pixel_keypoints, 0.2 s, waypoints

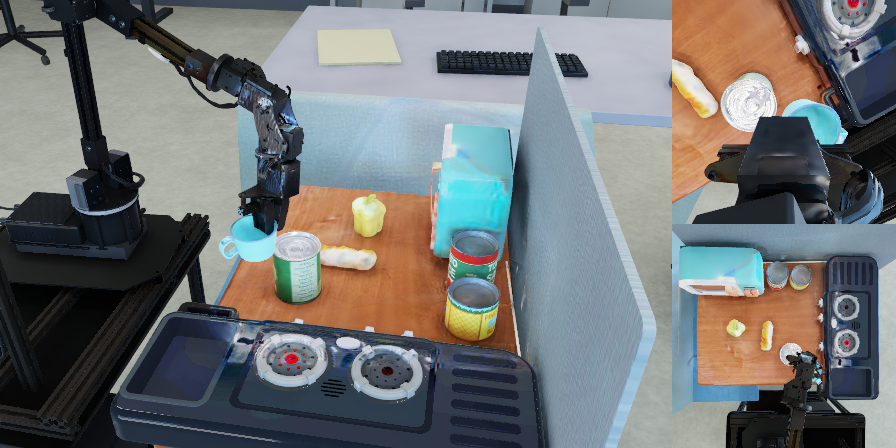R -88 -4 855, -7 88 47, -66 31 -68, 6. Camera 598, -1 -84 -55

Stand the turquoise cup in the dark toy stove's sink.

R406406454413534455401542459
